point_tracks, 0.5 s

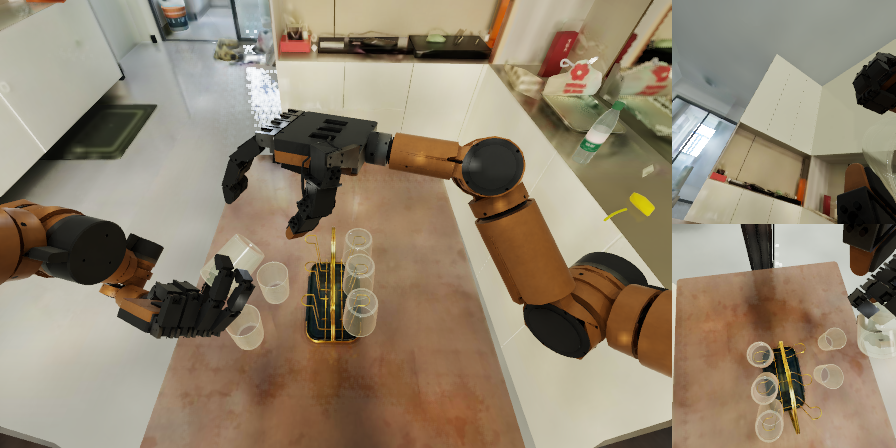R -89 -17 504, -25 88 41, 61 47 -64, 106, tips -93 -59 160, -143 -171 149, -120 -193 145, -37 -90 42, -19 -109 36. L -209 76 613, 43 -86 27, 34 -13 -93, 45, tips -88 63 157, -121 142 140, -80 144 148, -37 91 42, -19 109 33. Base. Head 0 49. Camera 799, 2 -67 -74
0: (294.1, 138.1, 0.454)
1: (261.2, 196.6, 0.544)
2: (301.0, 232.9, 0.464)
3: (-0.093, -0.059, 0.160)
4: (-0.143, -0.171, 0.149)
5: (-0.120, -0.193, 0.145)
6: (-0.037, -0.090, 0.042)
7: (-0.019, -0.109, 0.036)
10: (192.3, 323.3, 0.580)
11: (227.0, 263.7, 0.582)
12: (226.5, 264.2, 0.643)
13: (-0.088, 0.063, 0.157)
14: (-0.121, 0.142, 0.140)
15: (-0.080, 0.144, 0.148)
16: (-0.037, 0.091, 0.042)
17: (-0.019, 0.109, 0.033)
base: (0.000, 0.000, 0.000)
head: (0.000, 0.848)

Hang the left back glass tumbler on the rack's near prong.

0: (294.1, 138.1, 0.454)
1: (261.3, 196.6, 0.544)
2: (300.9, 232.8, 0.464)
6: (-0.038, -0.091, 0.042)
10: (182.7, 339.0, 0.543)
11: (210.4, 282.6, 0.508)
12: (222.2, 274.1, 0.567)
13: (-0.089, 0.063, 0.157)
15: (-0.081, 0.144, 0.147)
16: (-0.037, 0.090, 0.042)
17: (-0.019, 0.109, 0.034)
head: (0.000, 0.847)
